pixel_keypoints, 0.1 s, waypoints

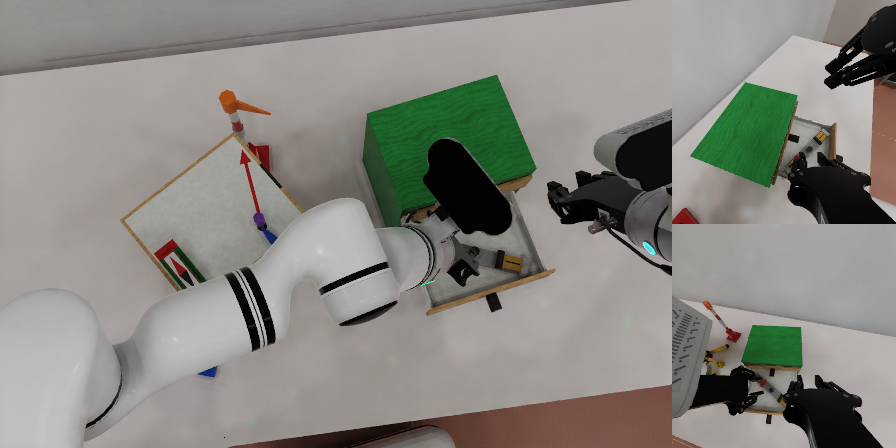R 254 -40 740, -18 -25 95, 94 -34 9, 27. L 145 24 814, 41 -4 91, 58 79 -22, 27. Camera 935, 0 -26 -97

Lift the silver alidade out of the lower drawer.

R801482499712455499756431500 L598544505638555504617512503
